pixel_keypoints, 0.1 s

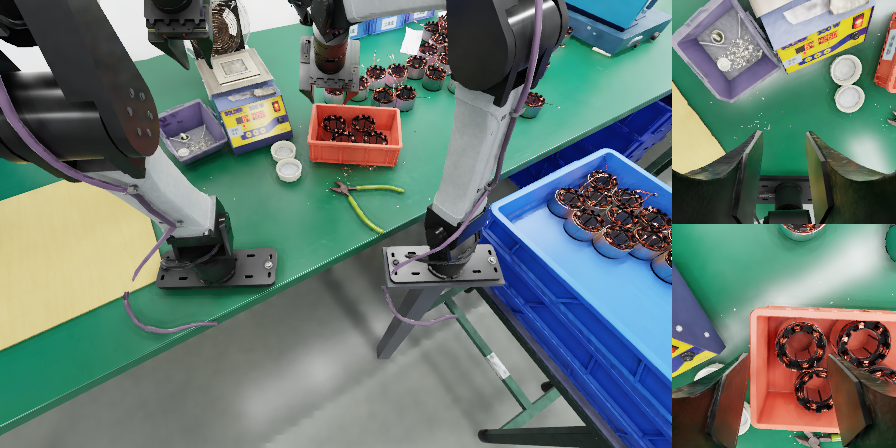R -16 -274 698, -4 -2 100, 100 4 4, 63. L -226 -269 528, -5 8 100, 100 -3 5, 35. Camera 544, 2 -54 -84

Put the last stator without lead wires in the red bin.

R514220366487274393537276388 L326169500380253500343253500
